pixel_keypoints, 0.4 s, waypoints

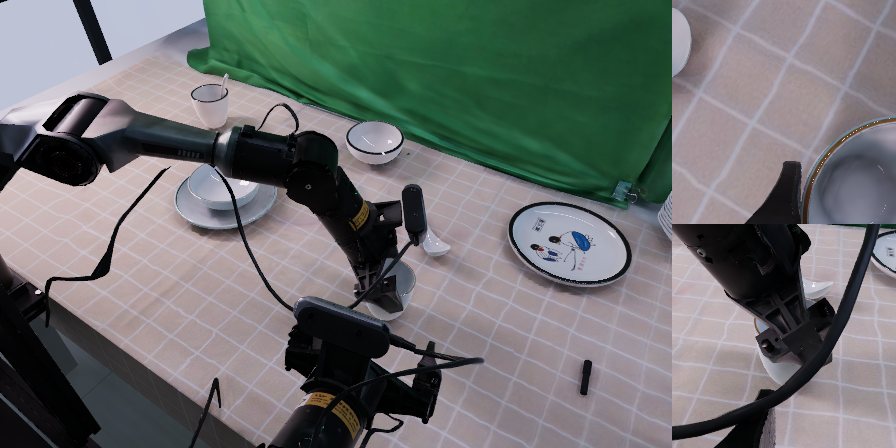R 46 122 540, 40 -32 86, 91 25 -33, 99. L 78 80 699, 48 66 59, -6 69 -72, 71. Camera 604, 0 -73 -69

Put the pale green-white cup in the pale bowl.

R498778500 L474435501520553515515494501
